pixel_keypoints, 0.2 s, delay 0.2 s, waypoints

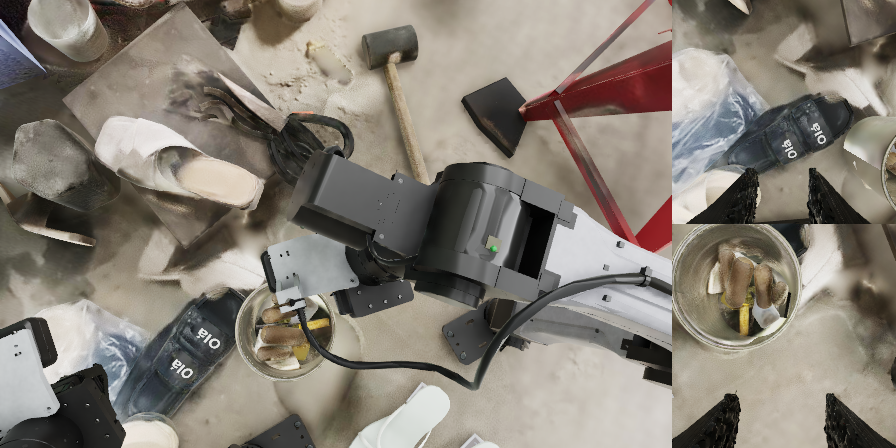R 0 52 516, -37 26 89, -28 -95 16, 45. L -248 156 462, -16 -23 96, 92 -39 6, 28. Camera 782, 0 -17 -99

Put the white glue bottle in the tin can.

R557540491509619486492540486 L193862498276720499226751499
